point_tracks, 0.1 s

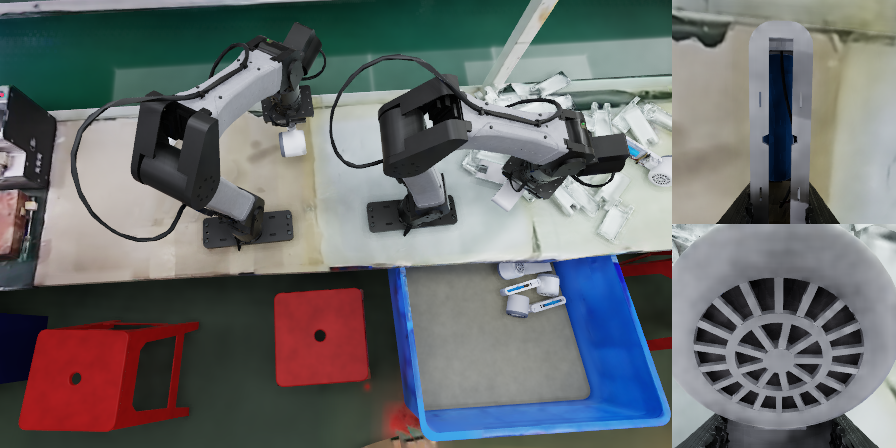R 391 -98 815, 19 3 98, 77 62 -16, 41. L -102 -234 869, -4 10 99, 99 -15 6, 20. Camera 859, 0 -28 -96
0: (541.2, 167.9, 0.698)
1: (510.0, 168.8, 0.820)
2: (534.5, 186.2, 0.810)
10: (285.8, 96.6, 0.750)
11: (299.1, 118.3, 0.870)
12: (281.3, 120.6, 0.868)

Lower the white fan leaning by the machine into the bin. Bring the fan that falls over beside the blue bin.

0: (554.9, 185.1, 0.684)
1: (532.9, 187.9, 0.803)
2: (540.9, 194.1, 0.799)
10: (308.6, 87.9, 0.742)
11: (313.8, 107.7, 0.863)
12: (304.9, 109.4, 0.861)
